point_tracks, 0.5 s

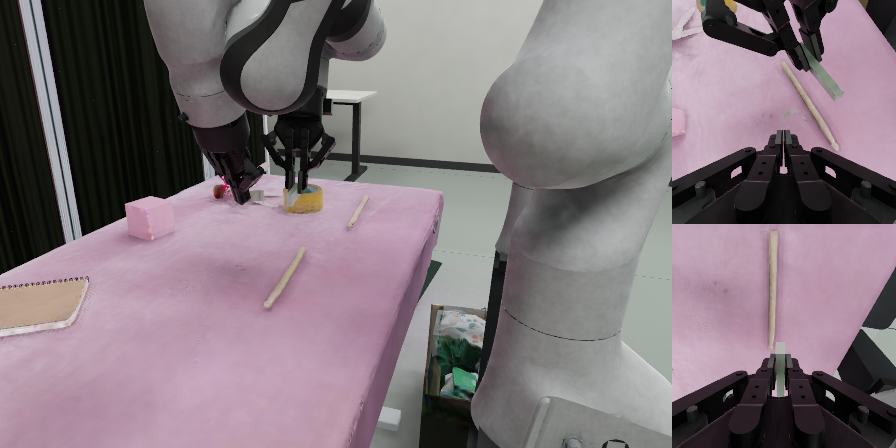R -67 -71 814, -6 100 1, 99 6 -11, 9. L -150 -51 755, 7 66 75, 74 47 -48, 2. Camera 399, 1 -94 -35
0: (300.3, 110.8, 0.813)
1: (288.1, 181.4, 0.815)
2: (304.8, 182.2, 0.812)
10: (221.9, 129.9, 0.665)
11: (245.1, 194.8, 0.750)
12: (236.1, 188.8, 0.760)

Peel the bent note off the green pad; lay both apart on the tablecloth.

0: (310.0, 115.6, 0.865)
1: (300.8, 182.1, 0.867)
2: (311.7, 182.6, 0.865)
10: (211.1, 148.6, 0.615)
11: (236.9, 215.7, 0.700)
12: (228.1, 209.4, 0.709)
